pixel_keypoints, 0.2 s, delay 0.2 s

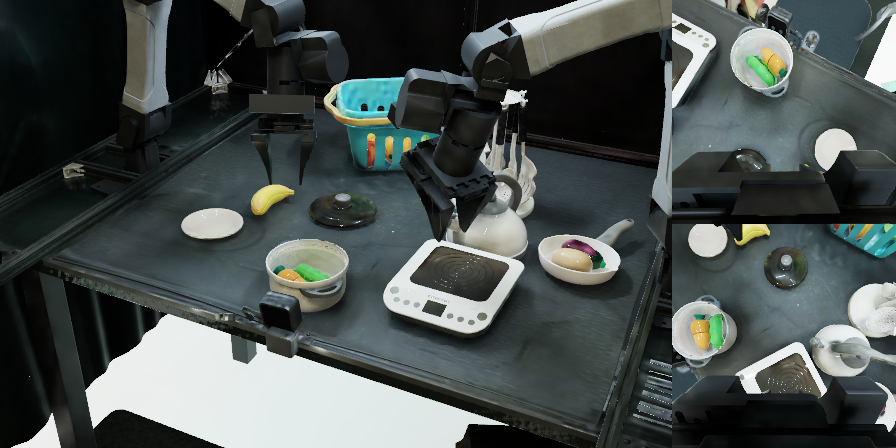R 159 7 1108, -20 64 74, 84 -29 47, 43. L -78 -73 1272, -3 99 11, -100 -2 -1, 43. Camera 656, -1 -87 -49

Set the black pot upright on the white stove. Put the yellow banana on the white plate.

R592415471546514476588496475 L458302544429409549468416537
